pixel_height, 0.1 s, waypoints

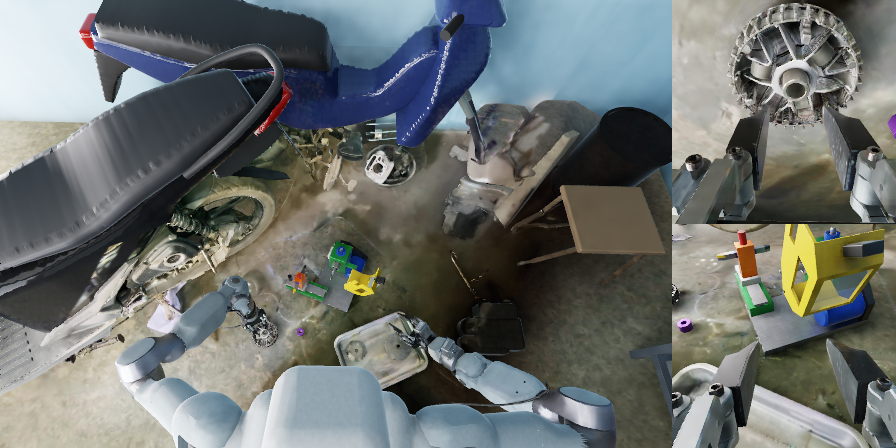R 217 1332 279, -68 42 60, 66 0 75, 46. L -271 1485 269, 17 95 -25, 83 0 56, 35. Camera 1557, 1 90 44, 100 -1 0

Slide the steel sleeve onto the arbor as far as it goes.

R395320225500500500501 L263332060500500500499
